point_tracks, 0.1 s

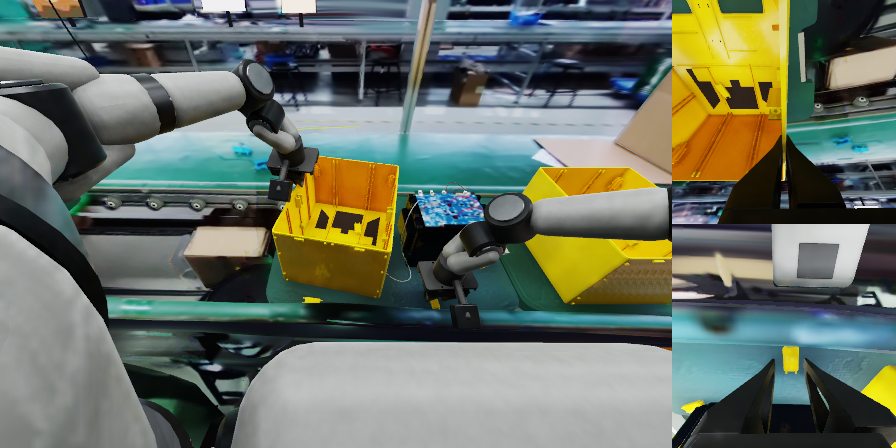R 221 162 573, 0 70 72, -100 4 -3, 35. L -87 -102 628, 7 46 89, -98 -15 15, 3. Base. Camera 537, 0 -70 -72
0: (452.4, 265.2, 0.487)
1: (447.0, 295.8, 0.574)
2: (422.9, 296.9, 0.572)
10: (289.4, 147.0, 0.522)
11: (296.1, 181.8, 0.630)
12: (305.1, 183.1, 0.626)
base: (0.000, 0.000, 0.000)

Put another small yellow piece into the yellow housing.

0: (452.3, 265.3, 0.487)
1: (441.4, 296.2, 0.574)
2: (428.3, 296.8, 0.573)
10: (289.4, 147.0, 0.522)
11: (296.6, 181.9, 0.630)
12: (304.4, 183.0, 0.627)
